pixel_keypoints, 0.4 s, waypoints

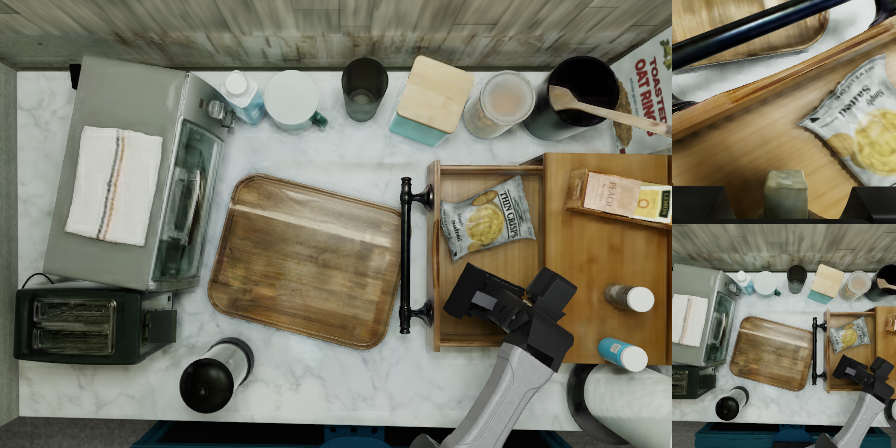R 302 134 950, -23 -25 94, 44 -89 -13, 29. Camera 1059, -1 -4 -100

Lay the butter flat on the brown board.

R676665398636620409653595406
